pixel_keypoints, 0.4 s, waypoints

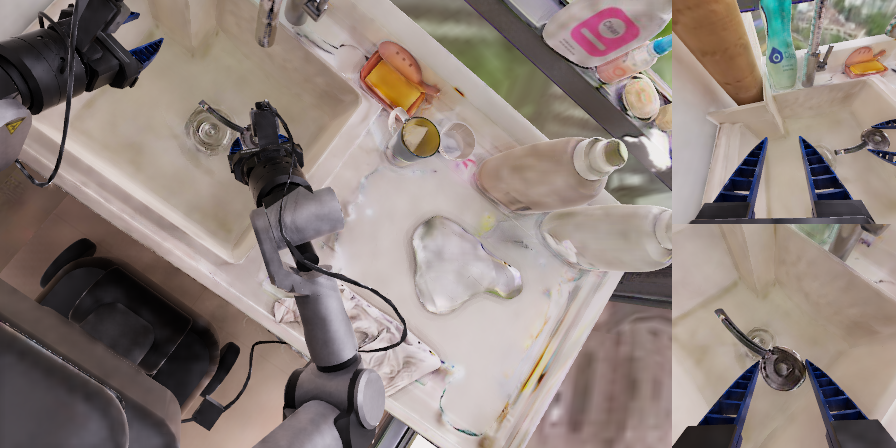R -147 -156 855, -31 -56 77, 95 -20 24, 65. L -298 -298 705, 42 -57 71, 68 71 17, 45. Camera 848, 24 -5 -97

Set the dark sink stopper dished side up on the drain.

R395394592371364589401356581 L247249500326241501292187499
